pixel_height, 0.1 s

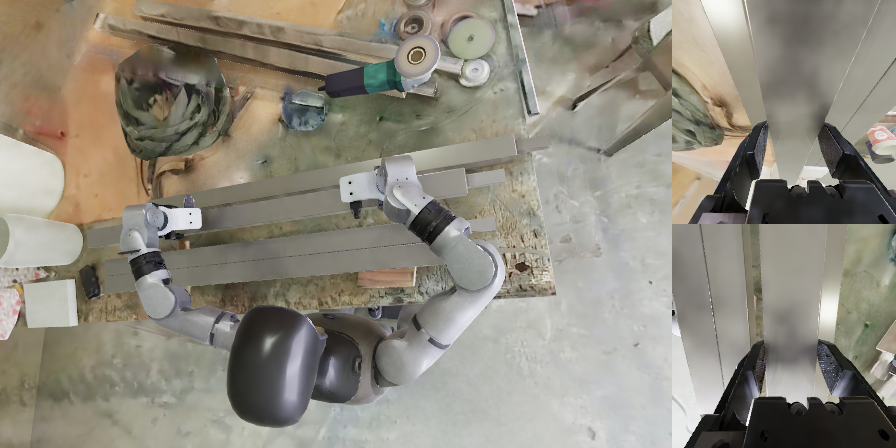R -129 710 152, -32 94 4, -9 -8 99, 50. L -641 713 107, -28 96 5, 7 7 -99, 50. Camera 857, -30 94 12, 95 31 0

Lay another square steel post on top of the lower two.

R376213163498500500456 L174240159500500499456
